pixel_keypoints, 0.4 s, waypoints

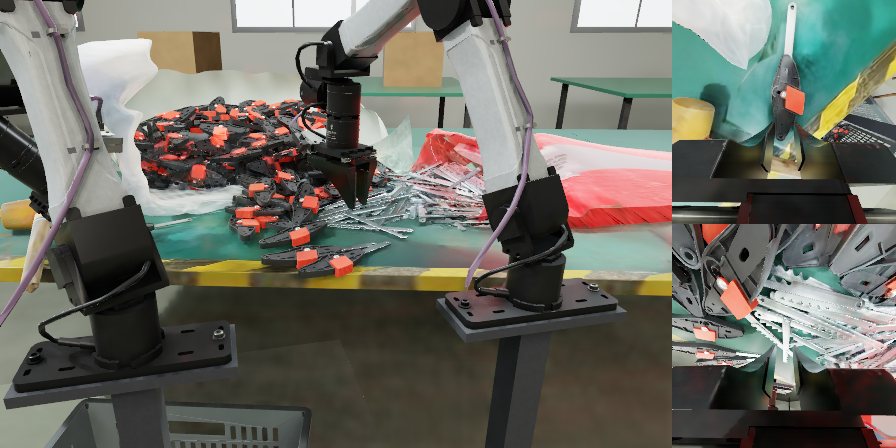R 33 -44 874, -3 92 38, 71 -25 66, 25. L -386 13 770, 48 55 68, 68 26 -69, 29. Camera 316, 0 -93 -36

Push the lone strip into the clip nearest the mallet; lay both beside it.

R522362499511466501526459497 L183449510256518525252512498
